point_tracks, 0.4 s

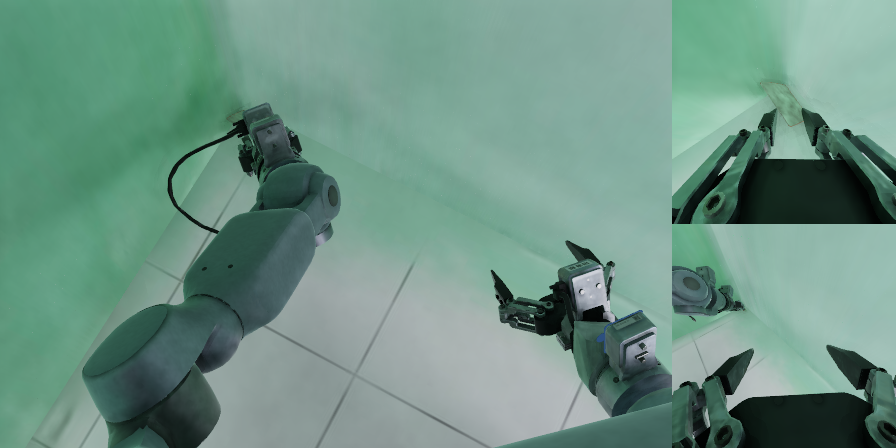R 239 40 996, -29 -56 78, 93 -35 9, 101. L -123 -144 1274, -26 -39 88, 92 -38 10, 34. Camera 1201, 0 -29 -96
0: (579.6, 320.0, 0.902)
1: (484.0, 274.0, 0.990)
2: (573.3, 239.5, 1.001)
10: (272.9, 157.1, 1.167)
11: (274.3, 127.0, 1.276)
12: (242.4, 139.6, 1.271)

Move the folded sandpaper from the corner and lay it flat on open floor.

10: (271.3, 159.3, 1.169)
11: (266.2, 132.4, 1.277)
12: (246.8, 140.0, 1.274)
